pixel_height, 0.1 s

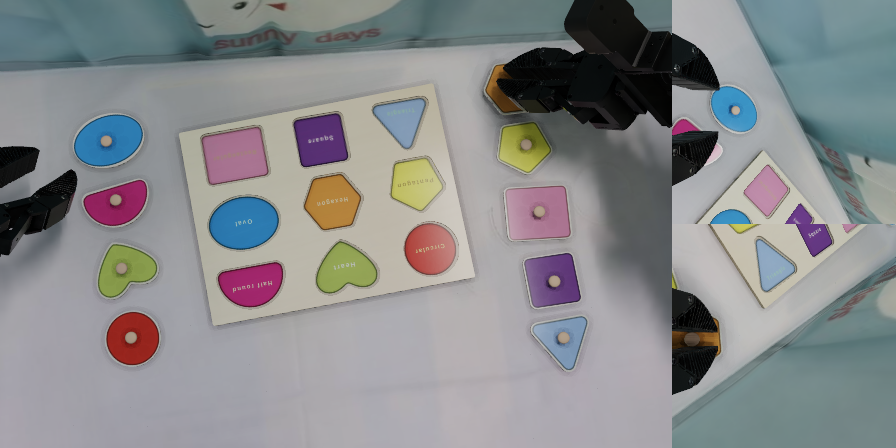R 199 923 331, -58 77 29, 45 0 89, 12. L -292 848 205, 33 76 56, 86 0 -51, 37. Camera 952, 0 98 18, 100 0 0

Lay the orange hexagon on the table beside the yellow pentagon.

R513081024500500500488 L045174104500500500501
